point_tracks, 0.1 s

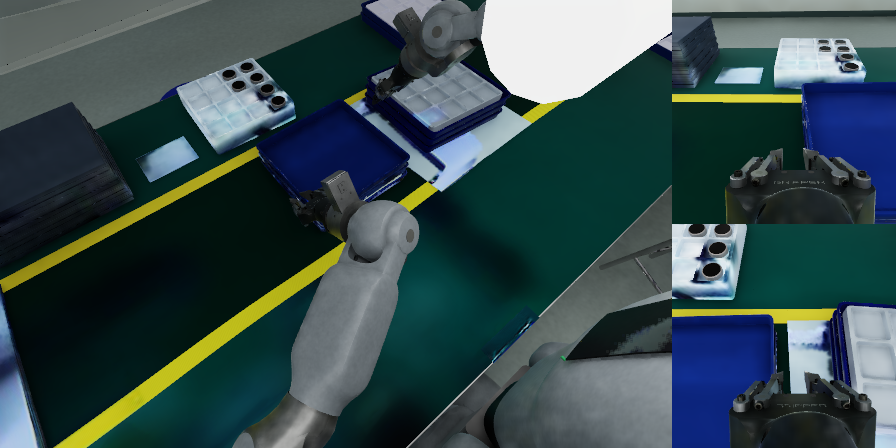R 111 -327 915, -31 10 95, 79 -52 31, 25. L -86 -59 761, -51 -25 82, 78 -53 33, 25. Camera 760, 0 -51 -86
0: (399.9, 77.2, 0.802)
1: (371.5, 103.4, 0.908)
2: (384.4, 96.3, 0.922)
10: (323.3, 209.0, 0.662)
11: (305.1, 192.1, 0.768)
12: (288.2, 202.6, 0.753)

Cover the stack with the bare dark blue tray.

0: (418.5, 78.5, 0.785)
1: (387.1, 105.3, 0.892)
2: (400.3, 97.8, 0.906)
10: (326.2, 224.1, 0.631)
11: (307.6, 203.8, 0.737)
12: (289.5, 215.2, 0.723)
